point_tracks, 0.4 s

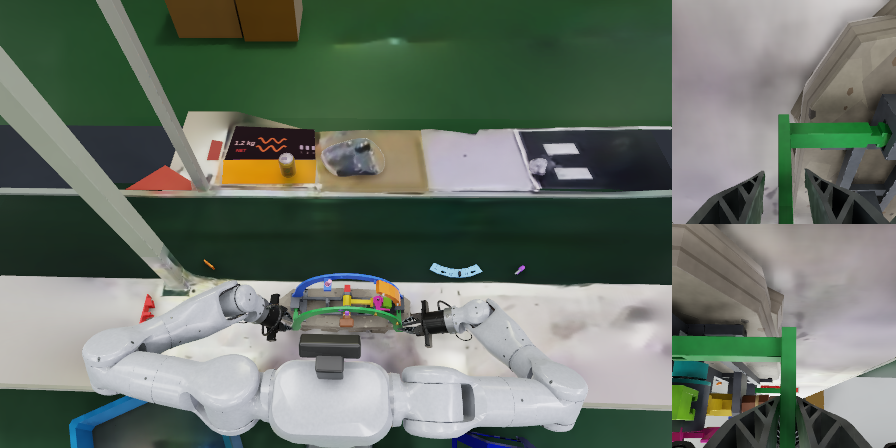R 203 324 1244, -85 26 45, -2 85 -53, 7. L -136 316 1245, 52 46 72, 2 -85 53, 22. Camera 1317, -2 -53 -85
0: (437.5, 321.5, 1.190)
1: (400.2, 323.0, 1.251)
2: (400.7, 331.4, 1.237)
10: (268.1, 313.3, 1.158)
11: (293.2, 318.1, 1.256)
12: (292.2, 331.1, 1.234)

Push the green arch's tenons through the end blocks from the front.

0: (437.5, 321.5, 1.190)
1: (400.3, 324.1, 1.249)
2: (400.7, 330.3, 1.238)
10: (270.7, 314.6, 1.167)
11: (295.4, 319.3, 1.265)
12: (294.4, 332.4, 1.242)
